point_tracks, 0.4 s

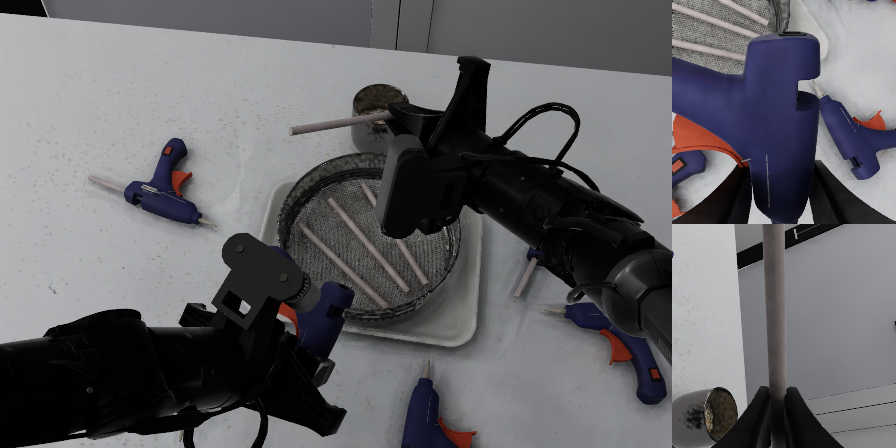R 59 -100 671, -55 -53 65, 17 -83 -53, 6. L -26 118 630, 50 12 86, 75 44 -50, 30. Camera 718, 0 -57 -82
0: (488.1, 178.7, 0.593)
1: (396.6, 128.3, 0.678)
2: (402.7, 102.9, 0.664)
10: (217.3, 366.7, 0.527)
11: (327.2, 375.4, 0.618)
12: (285.2, 344.5, 0.643)

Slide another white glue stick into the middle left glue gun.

0: (536.0, 159.9, 0.577)
1: (414.1, 116.3, 0.643)
2: (409.3, 103.4, 0.626)
10: (217.3, 366.7, 0.527)
11: (314.2, 365.8, 0.625)
12: (297.5, 353.6, 0.635)
